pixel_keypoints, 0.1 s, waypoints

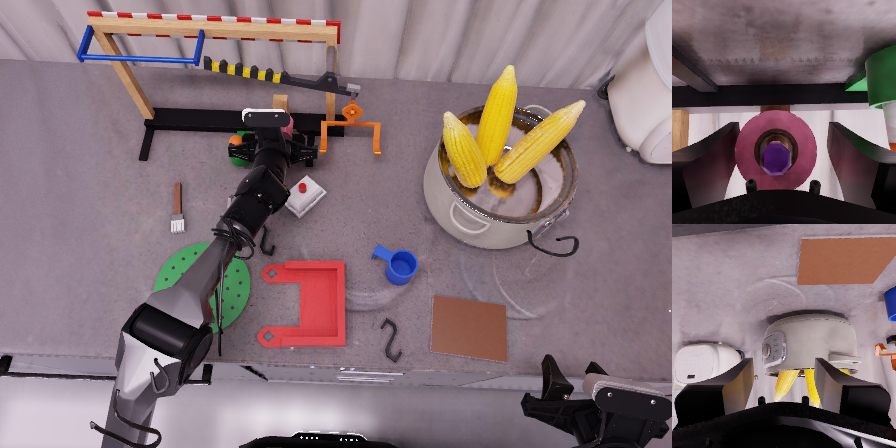R 318 197 581, 11 -49 87, -99 -16 3, 54. L -119 -176 860, -3 -56 83, -100 -1 -5, 65. Camera 772, 2 -40 -91

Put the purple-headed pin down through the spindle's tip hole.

R773843500763724500704710500 L438408495421365494466367493
